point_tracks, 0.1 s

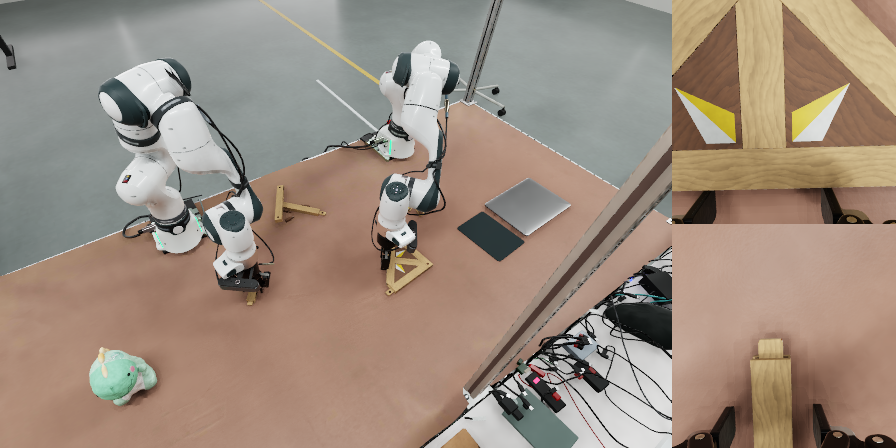R -285 224 1260, -1 67 75, -100 -6 4, 59. L 176 133 1351, -1 67 75, -12 74 -66, 75. Camera 1104, 1 -67 -75
0: (247.1, 269.0, 1.170)
1: (264.5, 289.9, 1.258)
2: (241.8, 288.3, 1.262)
10: (387.6, 239.5, 1.261)
11: (383.3, 270.9, 1.319)
12: (384.3, 250.0, 1.382)

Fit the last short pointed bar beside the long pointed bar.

0: (246.8, 268.5, 1.170)
1: (258.7, 289.0, 1.258)
2: (247.5, 288.2, 1.260)
10: (385.8, 238.5, 1.259)
11: (381.6, 270.0, 1.317)
12: (382.7, 249.0, 1.380)
